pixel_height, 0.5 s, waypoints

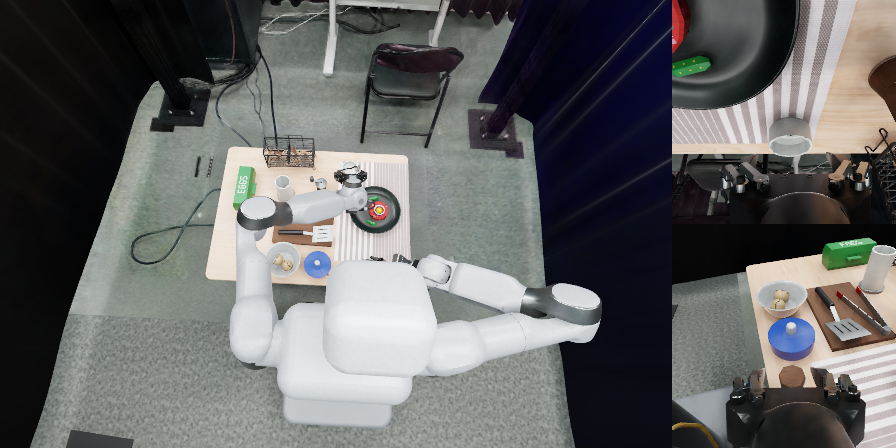R 83 1220 281, -72 68 16, 26 5 97, 59. L 69 1284 721, 1 69 73, -100 0 1, 87. Camera 1351, 1 94 35, 100 -1 0

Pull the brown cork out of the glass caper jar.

R367272133505496499501 L350171067500500500501
